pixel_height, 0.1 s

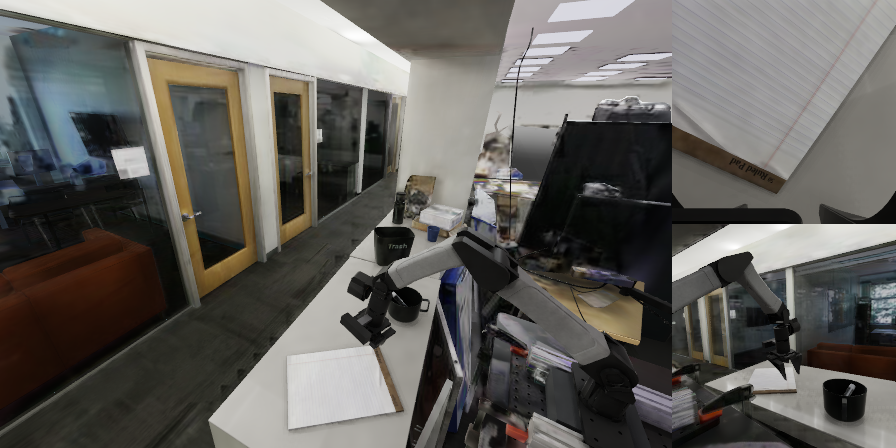R 139 659 647, -17 98 4, -67 -15 72, 62. Camera 728, 1 39 92, 100 -2 0

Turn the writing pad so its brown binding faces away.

R378343052492461493501
